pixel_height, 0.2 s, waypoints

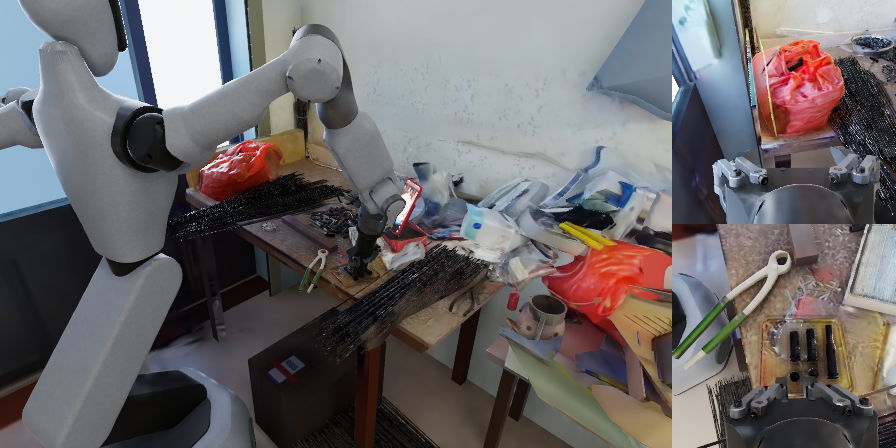R 58 677 971, -15 95 26, 86 0 50, 17. L -722 461 1421, 67 58 45, 56 -1 -83, 90. Camera 681, 0 47 88, 100 0 0

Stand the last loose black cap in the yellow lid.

R356275003500500500510
